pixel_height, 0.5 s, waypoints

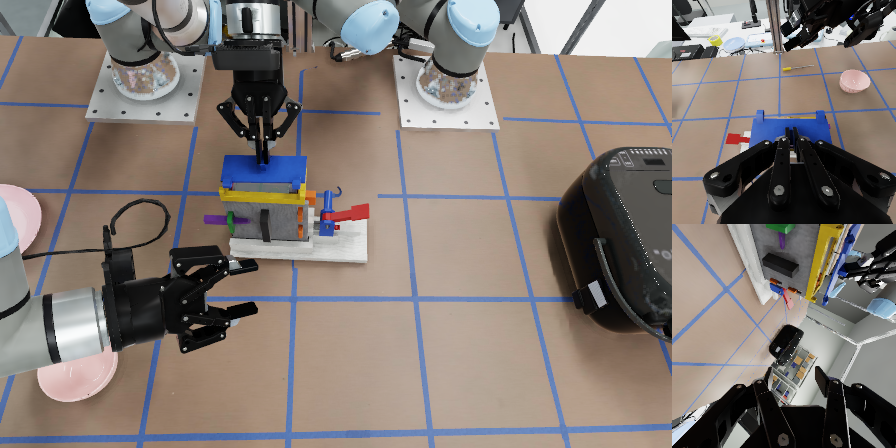R -76 552 198, 89 29 35, 4 -82 58, 66. L -80 566 424, 5 76 -65, -100 7 1, 8. Camera 823, 6 88 47, 100 -7 0

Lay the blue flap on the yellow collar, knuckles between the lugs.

R252287272499500500501 L263159245501501499492
